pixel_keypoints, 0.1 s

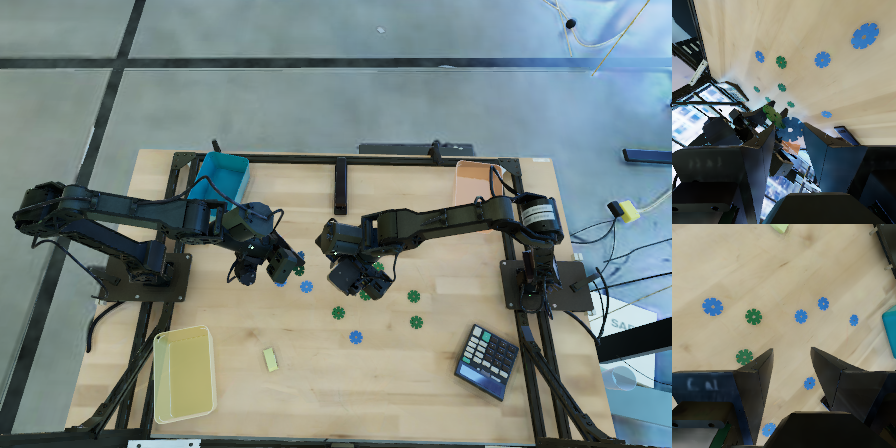R 13 109 955, -38 40 84, -72 -70 1, 42. L -88 71 895, 70 32 64, -48 -44 75, 31. Camera 1027, 0 -42 -91

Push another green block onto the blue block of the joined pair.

R533574562536605558517587568 L414524500456541497464557503
